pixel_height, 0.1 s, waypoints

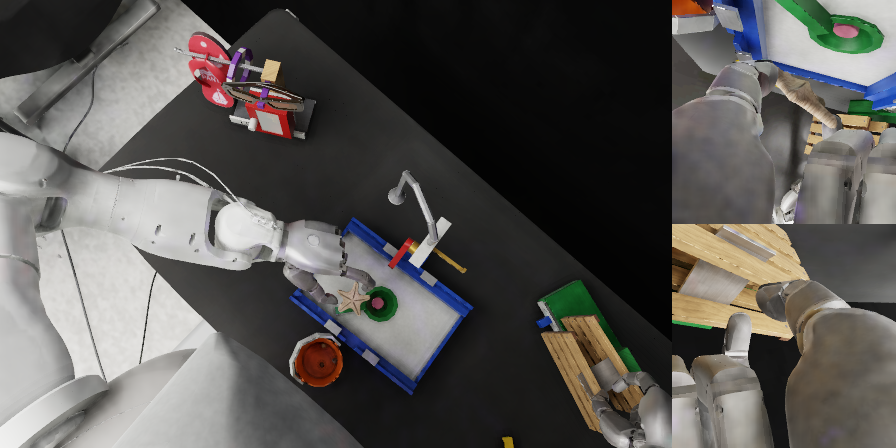R 419 804 -86, -11 97 23, -91 -1 -41, 14, tips -39 -87 192, -35 -105 191, -19 -80 96, 0 -82 92, 20 -87 81. L 19 889 72, 40 80 -44, 90 -25 36, 46, tips -47 74 198, -46 130 199, -17 78 100, 1 80 93, 21 83 84. Camera 998, 0 98 21, 100 0 0

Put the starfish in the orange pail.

R610390195500500500503t500500500i500500500l500500500 L346299117508511504492t500500500r500500500
